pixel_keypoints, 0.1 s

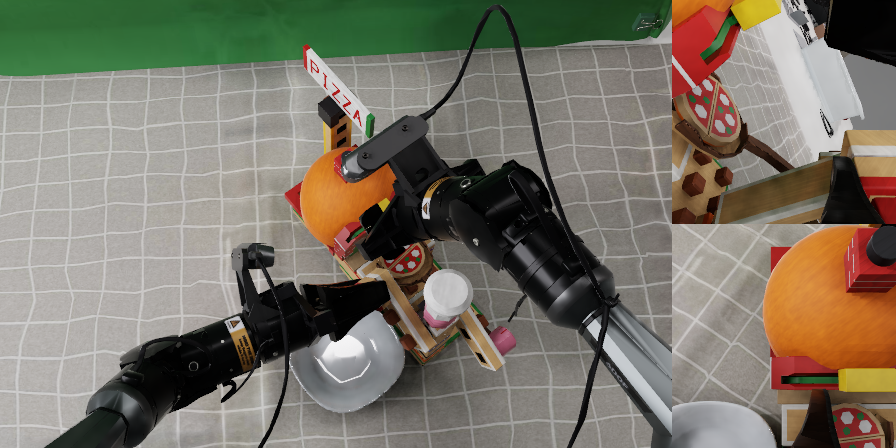R 60 -17 825, -30 -3 95, 79 -57 23, 56. L 33 68 804, 90 -34 27, 28 -2 -96, 31. Camera 929, 0 -38 -92

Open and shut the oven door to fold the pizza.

R605478504529504503581447502 L424665500538601508526597492
